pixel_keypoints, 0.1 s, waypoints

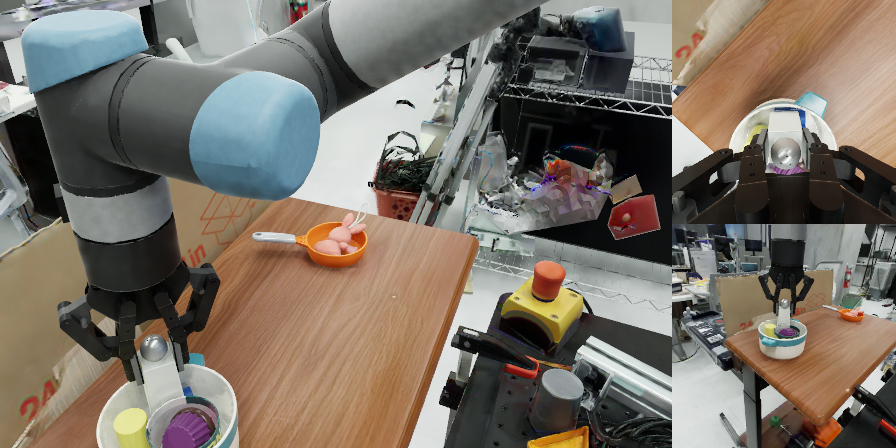R -167 124 529, -1 84 54, 89 -24 38, 29. Camera 490, 0 -84 -54

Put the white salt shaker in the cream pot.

R298548505300714507344693501
